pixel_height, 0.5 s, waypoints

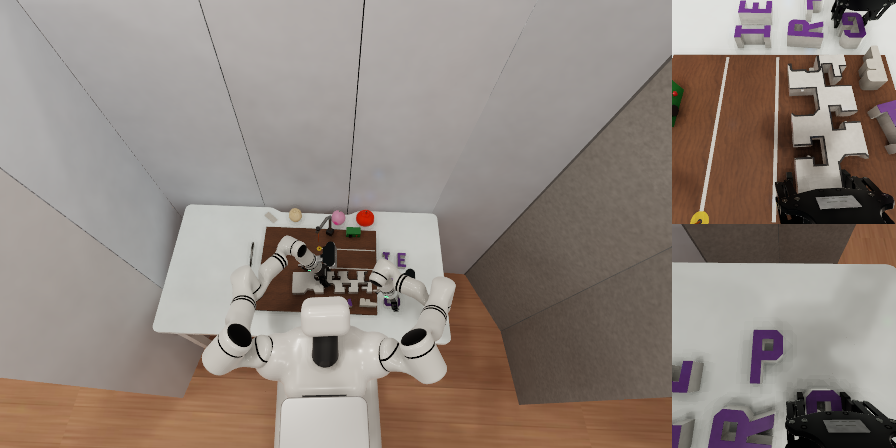R 266 1430 408, 30 95 -2, -4 -1 -100, 48. L -17 1412 509, 34 94 1, 1 0 -100, 61. Camera 1452, 1 88 48, 100 -1 0

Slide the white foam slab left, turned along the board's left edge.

R396302022500500500499 L328278037500500500499
